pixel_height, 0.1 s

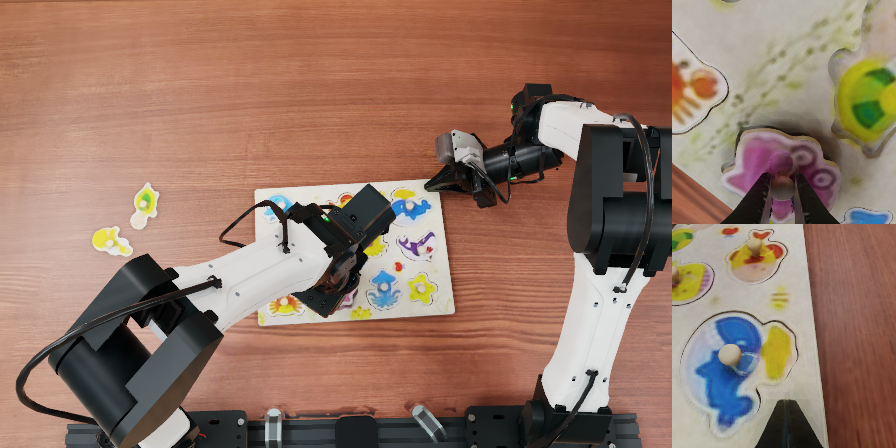R 146 859 363, -83 55 -7, -4 8 100, 0. L -15 846 196, 5 100 2, 58 -4 81, 10. Camera 880, -1 94 33, 100 1 0

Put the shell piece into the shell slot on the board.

R436199000495498489500 L334287033500500500490
